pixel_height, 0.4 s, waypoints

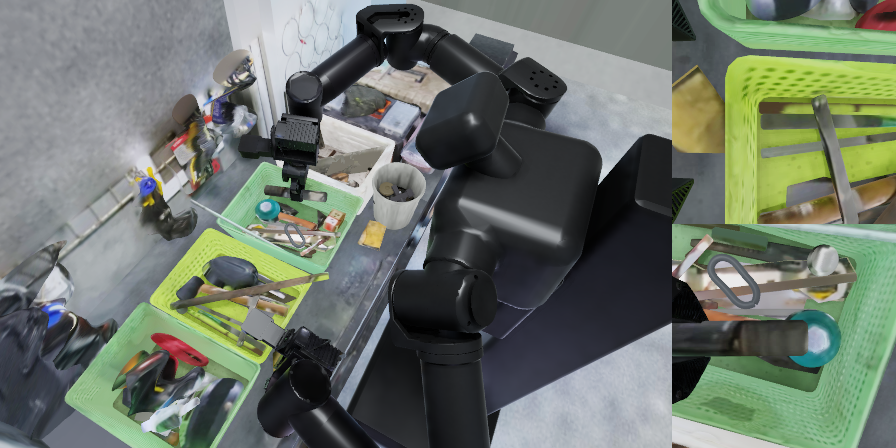R -98 845 657, -4 99 16, 15 -15 98, 24. L -121 950 247, -31 94 17, 48 0 88, 97. Camera 998, 0 83 55, 100 0 0

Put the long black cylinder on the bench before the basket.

R321212165492442499476 L283362048500500500499
